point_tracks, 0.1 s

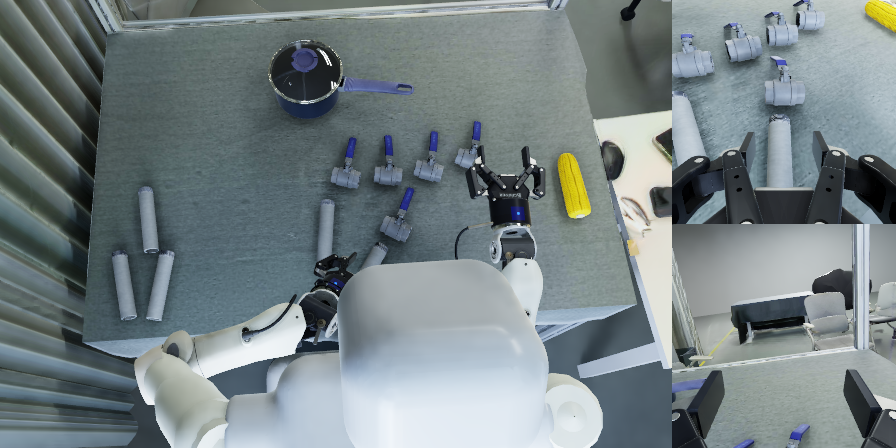R 328 -152 1179, -3 -97 26, 99 1 13, 88. L 60 81 1220, 47 -38 80, 85 44 -28, 55. Camera 1277, -1 -33 -94
0: (508.7, 205.2, 1.148)
1: (476.0, 146.2, 1.172)
2: (528.7, 147.4, 1.186)
10: (338.2, 291.7, 1.125)
11: (381.6, 272.4, 1.210)
12: (349.7, 255.3, 1.231)

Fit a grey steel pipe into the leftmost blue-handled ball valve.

10: (331.8, 302.4, 1.132)
11: (375.6, 281.4, 1.215)
12: (344.3, 264.7, 1.237)
